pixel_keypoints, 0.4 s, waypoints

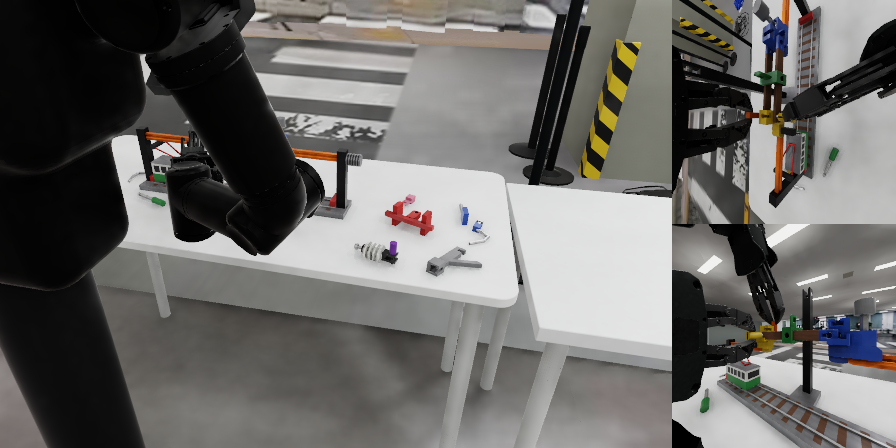R -324 -205 1118, -21 -49 85, -2 87 50, 15. L -305 -281 1159, 12 51 85, -96 -15 22, 11. Camera 559, 1 -86 -50

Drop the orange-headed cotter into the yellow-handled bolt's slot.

R362399500363365503365377497 L358277503373332502380334504
